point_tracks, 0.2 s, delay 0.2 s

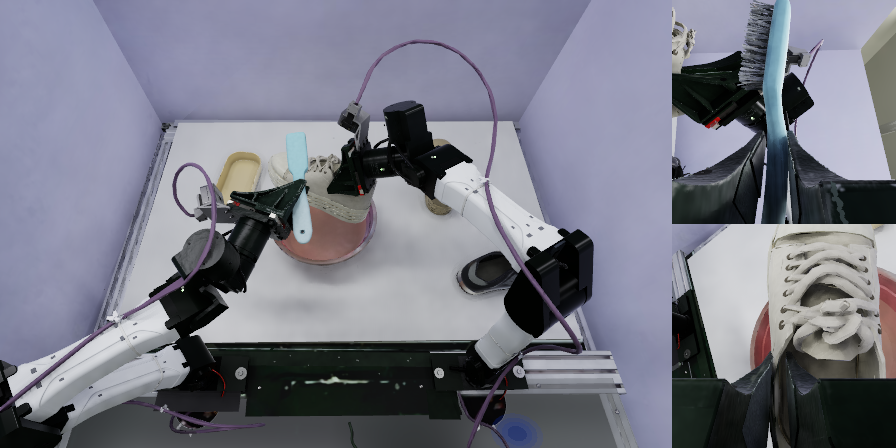R -7 -81 743, -89 4 45, 36 -53 77, 7. L -65 -62 601, 38 -86 35, -11 -42 -90, 16. Camera 849, 0 -50 -86
0: (387.4, 179.7, 0.689)
1: (330.1, 188.3, 0.732)
2: (334.8, 182.7, 0.753)
10: (265.9, 249.9, 0.559)
11: (295.5, 181.8, 0.585)
12: (299.9, 192.8, 0.617)

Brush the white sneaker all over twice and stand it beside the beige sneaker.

0: (401.7, 165.8, 0.685)
1: (341.5, 180.5, 0.705)
2: (343.8, 181.7, 0.725)
10: (295.1, 277.1, 0.587)
11: (314.5, 209.9, 0.619)
12: (317.0, 214.7, 0.637)
